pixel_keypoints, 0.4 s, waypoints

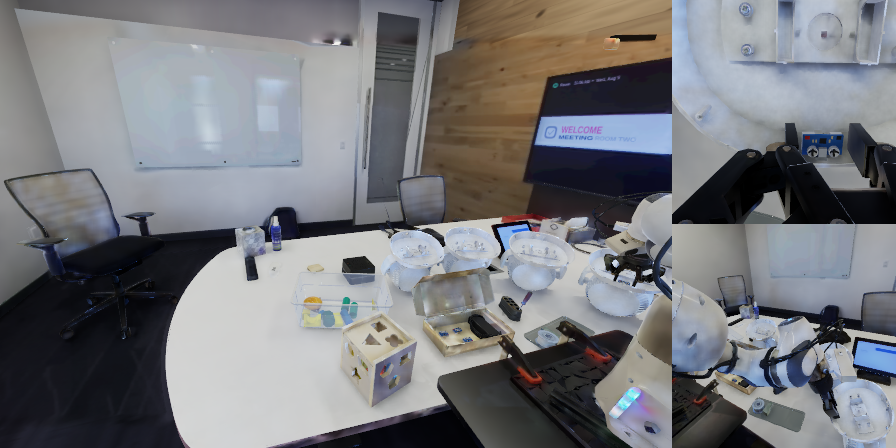R 994 195 932, 28 77 57, 66 28 -70, 42. Camera 655, 3 -94 -35

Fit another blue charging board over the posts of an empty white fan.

R803518441778555442799566443
